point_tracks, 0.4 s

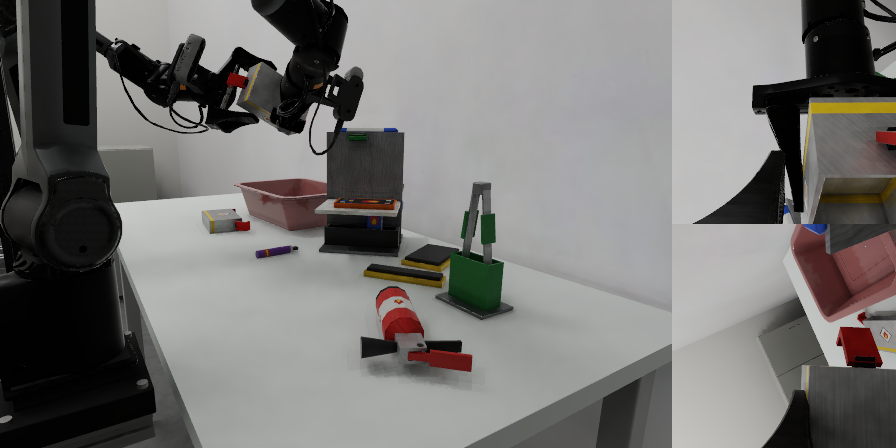R -76 -200 770, -26 14 96, -29 93 -21, 70. L -131 -223 752, 88 18 -43, -29 94 -20, 92. Camera 243, 0 -97 -22
0: (305.3, 76.0, 0.655)
1: (299.9, 85.2, 0.779)
2: (283.9, 131.0, 0.760)
10: (204.4, 88.3, 0.804)
11: (247.3, 121.1, 0.741)
12: (268.7, 62.9, 0.763)

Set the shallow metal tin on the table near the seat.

0: (305.4, 76.0, 0.655)
1: (296.4, 95.4, 0.775)
2: (287.6, 120.5, 0.765)
10: (204.6, 88.4, 0.804)
11: (251.7, 110.5, 0.745)
12: (265.2, 73.2, 0.760)
